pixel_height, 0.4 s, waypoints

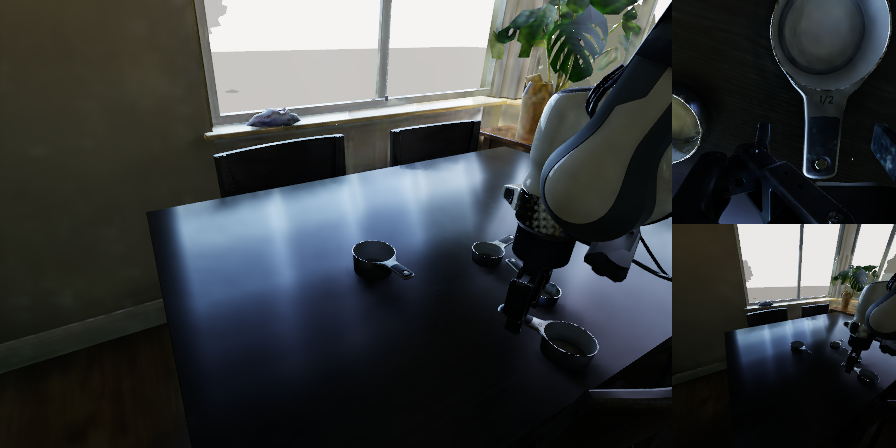R 297 404 461, 0 100 0, -67 0 -74, 76. Camera 439, 0 46 89, 100 0 0

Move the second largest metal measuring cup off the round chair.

R521318031500500500496
